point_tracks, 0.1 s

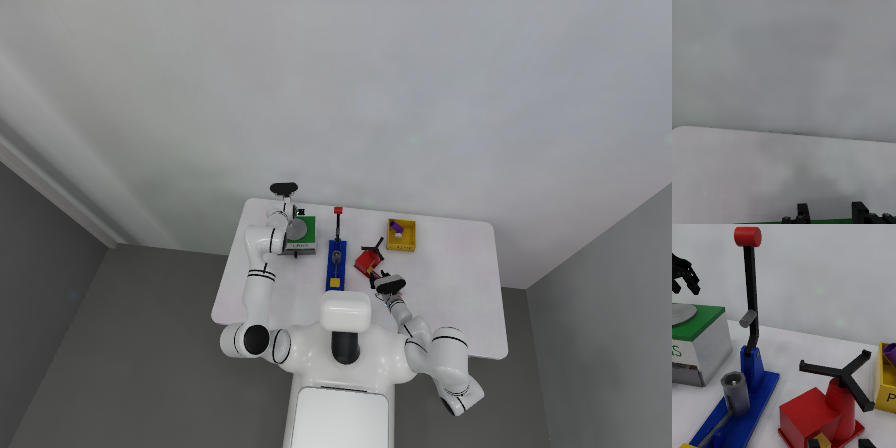R 159 194 1337, -20 -38 90, 97 -20 12, 35. L -170 -48 1450, 0 -2 100, 100 -1 0, 40. Camera 1379, 0 -51 -86
0: (387.9, 292.4, 1.229)
1: (370.7, 276.4, 1.334)
2: (384.5, 273.2, 1.341)
10: (291.4, 211.8, 1.330)
11: (302.3, 212.3, 1.450)
12: (287.9, 212.4, 1.450)

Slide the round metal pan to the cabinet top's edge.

0: (387.9, 292.4, 1.229)
1: (370.6, 276.4, 1.334)
2: (384.6, 273.2, 1.341)
10: (291.2, 213.2, 1.339)
11: (301.9, 213.6, 1.460)
12: (287.7, 213.8, 1.459)
